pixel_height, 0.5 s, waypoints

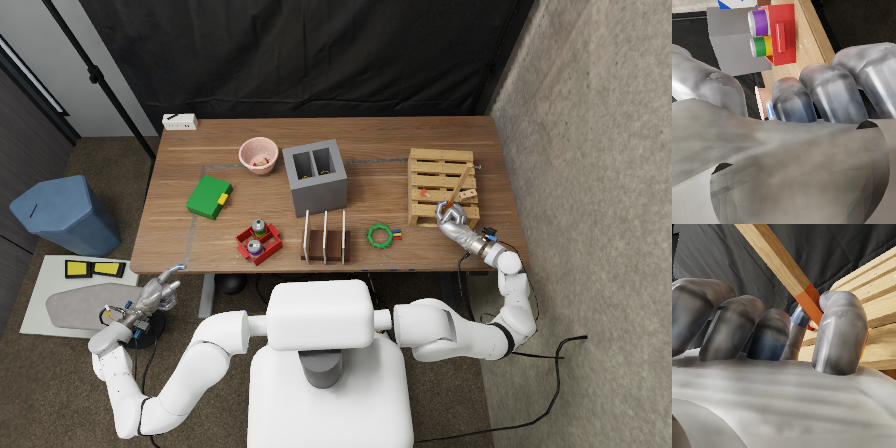R 384 1204 712, 6 -13 99, 100 6 -5, 11, tips -44 -158 215, -46 -192 218, -19 -163 137, 2 -167 131, 22 -172 125. L -511 1220 439, 96 -7 27, -17 65 74, 91, tips -54 115 214, -58 225 215, -11 152 136, 10 155 132, 31 158 127. Camera 1350, -1 89 46, 100 1 0

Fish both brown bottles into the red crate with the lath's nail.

R453195203502500500489t500500500i500500500r500500500 L182280130500500500501t500500500i500499500
